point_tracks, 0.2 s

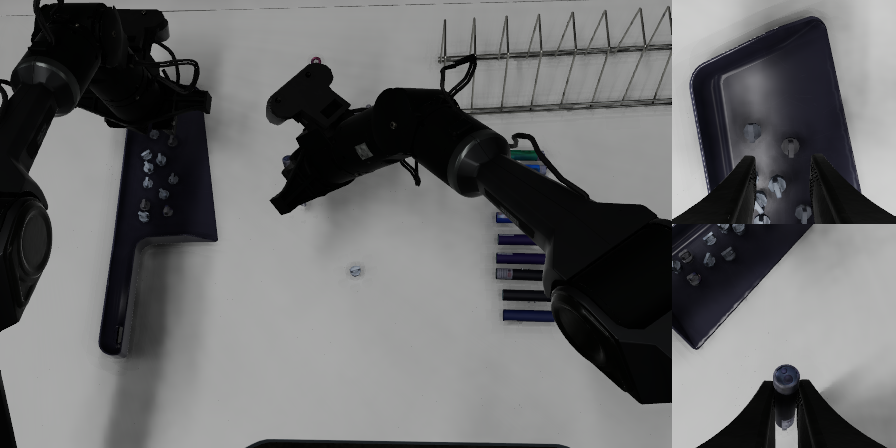R -43 -60 896, -52 14 84, 61 -63 48, 12. L -215 -122 964, 10 25 96, 99 5 -11, 29. Camera 863, -8 -41 -91
0: (355.1, 146.4, 0.795)
1: (288.0, 178.8, 0.888)
2: (306.2, 161.9, 0.904)
10: (121.9, 80.8, 0.848)
11: (177.1, 123.3, 0.961)
12: (137.9, 121.8, 0.966)

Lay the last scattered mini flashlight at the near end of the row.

0: (379.6, 137.7, 0.799)
1: (301.0, 165.7, 0.885)
2: (314.7, 163.2, 0.898)
10: (121.8, 81.0, 0.848)
11: (177.3, 123.5, 0.961)
12: (137.4, 122.0, 0.967)
